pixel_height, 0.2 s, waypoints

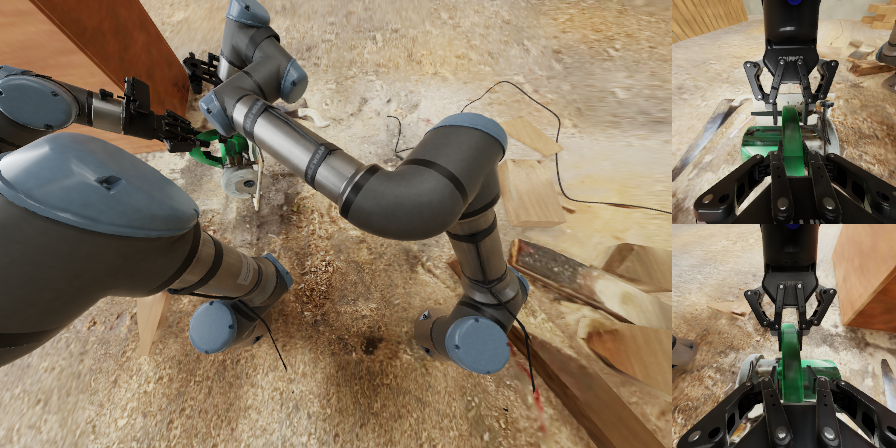R -350 480 470, -57 79 -20, -33 0 94, 49. L -399 484 451, 66 71 24, 34 0 -94, 31. Camera 765, -2 93 35, 100 2 0

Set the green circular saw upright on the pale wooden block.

R221136279500500500501 L205141279499500500470
